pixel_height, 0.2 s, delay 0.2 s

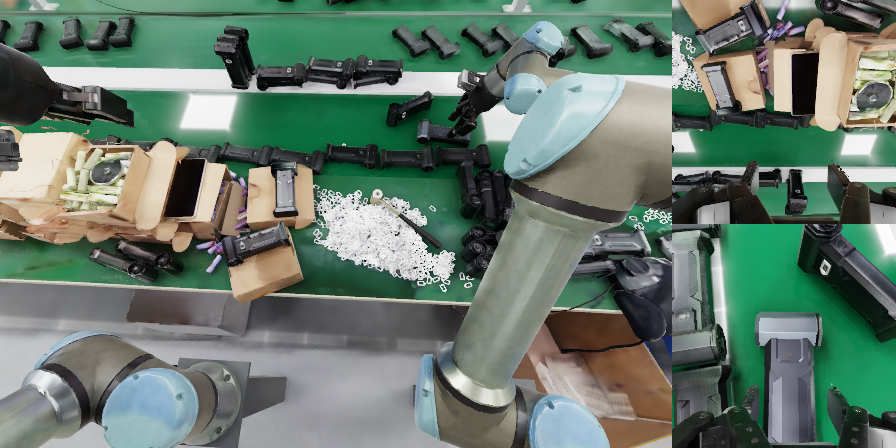R 321 728 666, -34 93 11, 22 -3 98, 59. L -338 324 329, 2 86 51, -100 -1 6, 60. Camera 766, -3 90 43, 100 3 0

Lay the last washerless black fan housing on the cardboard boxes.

R443135000499500501501 L106117442500500500501
